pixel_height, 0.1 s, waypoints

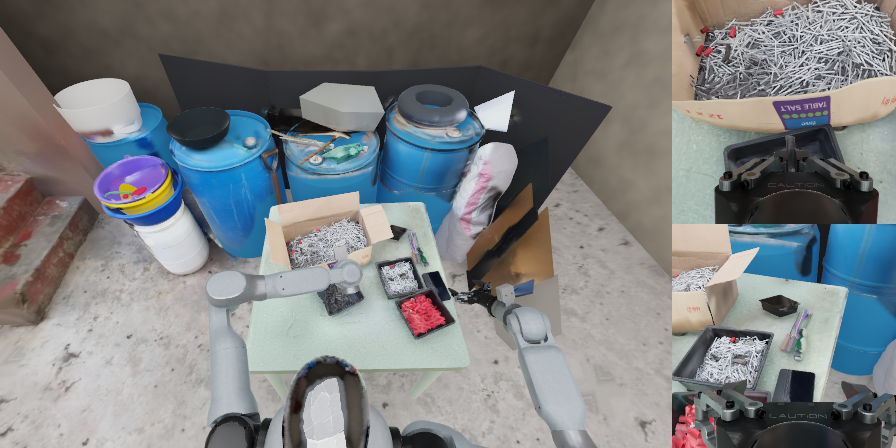R 461 992 571, -25 58 77, 94 -3 33, 101. L -1 1051 647, -11 85 51, 97 0 23, 8. Camera 1184, 0 75 66, 100 0 0

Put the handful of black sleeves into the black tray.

L341292042494502500492
